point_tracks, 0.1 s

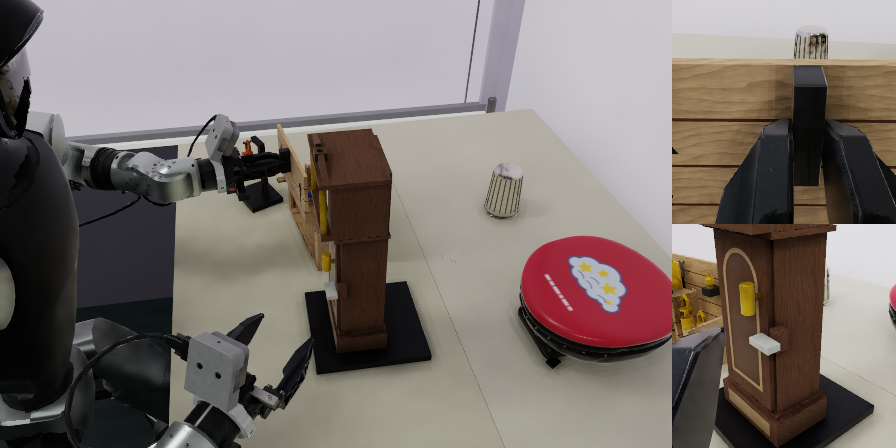R -57 114 622, 50 -64 58, 86 31 -40, 59. L -86 -97 946, 95 -19 25, 31 59 -74, 10. Camera 679, -1 -78 -63
0: (208.1, 432.7, 0.553)
1: (250.0, 320.1, 0.638)
2: (313.3, 349.7, 0.607)
10: (203.9, 175.4, 0.917)
11: (283.2, 167.3, 0.935)
12: (278.6, 157.5, 0.957)

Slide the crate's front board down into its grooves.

0: (208.0, 432.5, 0.553)
1: (249.8, 320.0, 0.639)
2: (313.6, 349.8, 0.607)
10: (207.1, 176.2, 0.919)
11: (285.3, 166.3, 0.942)
12: (282.0, 159.7, 0.957)
